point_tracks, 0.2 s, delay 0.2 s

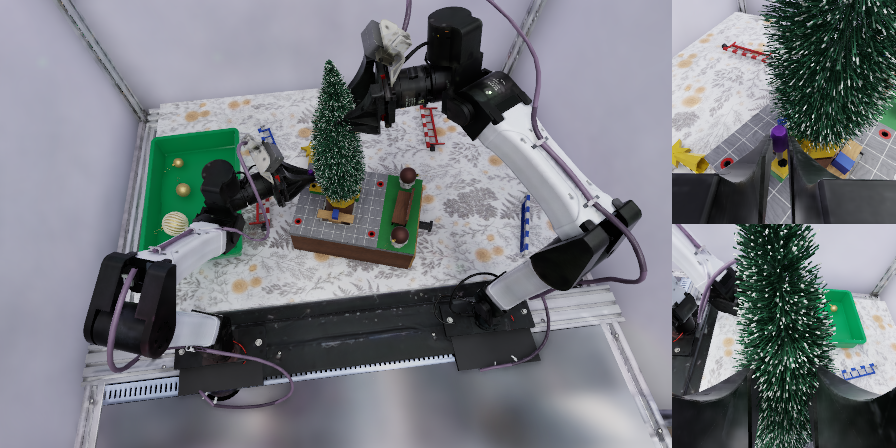R 2 -180 612, -99 15 9, -11 -94 33, 33. L -61 -107 816, 88 -42 20, 47 79 -40, 12. Camera 881, -2 -46 -89
0: (410.5, 101.4, 0.602)
1: (339.1, 127.9, 0.604)
2: (335.5, 100.9, 0.621)
10: (257.7, 197.7, 0.792)
11: (311.7, 180.6, 0.810)
12: (305.2, 169.8, 0.823)

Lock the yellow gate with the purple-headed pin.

0: (410.5, 101.5, 0.602)
1: (338.0, 119.4, 0.609)
2: (336.6, 109.2, 0.616)
10: (258.6, 198.9, 0.797)
11: (311.1, 180.2, 0.817)
12: (307.1, 173.6, 0.826)
